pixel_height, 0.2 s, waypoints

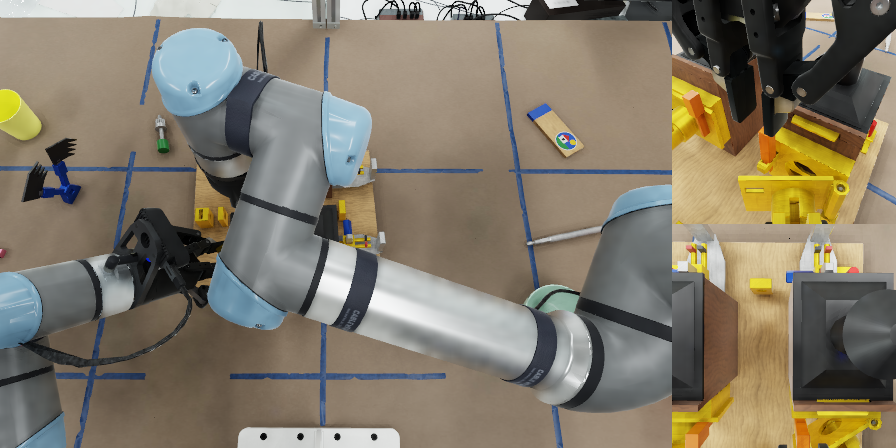R -125 611 254, -2 100 -1, 7 -1 -100, 24. L -167 663 193, 58 70 41, 58 -1 -81, 32. Camera 796, 1 94 35, 100 -1 0

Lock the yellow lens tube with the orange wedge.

R257214157500500500501 L228254133500500500468
